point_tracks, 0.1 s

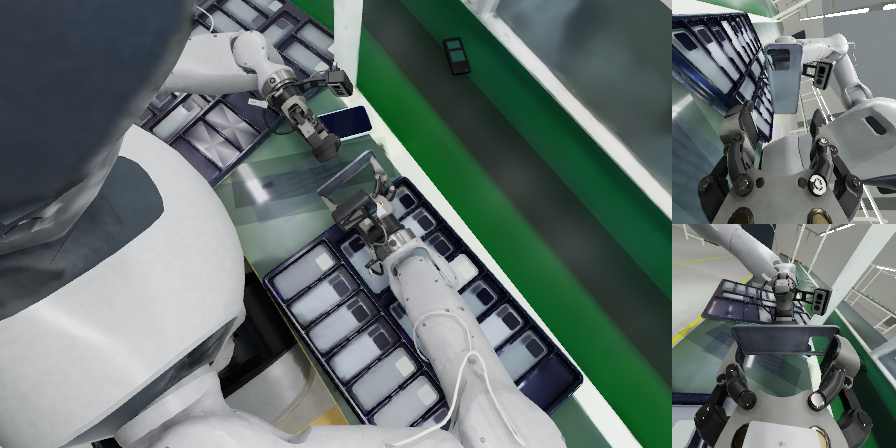R 19 -91 757, -55 -80 25, 78 -60 -17, 111. L -22 -145 773, 56 79 -24, -28 -10 -96, 70. Camera 889, 0 -30 -96
0: (383.2, 226.3, 0.727)
1: (319.2, 196.7, 0.768)
2: (374.1, 153.7, 0.745)
10: (291.7, 103.7, 0.802)
11: (317.1, 141.8, 0.730)
12: (331.5, 154.8, 0.816)

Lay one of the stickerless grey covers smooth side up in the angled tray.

0: (380.4, 222.9, 0.729)
1: (315.0, 194.9, 0.771)
2: (373.5, 149.0, 0.746)
10: (293.4, 106.1, 0.800)
11: (319.1, 144.7, 0.729)
12: (333.1, 157.2, 0.814)
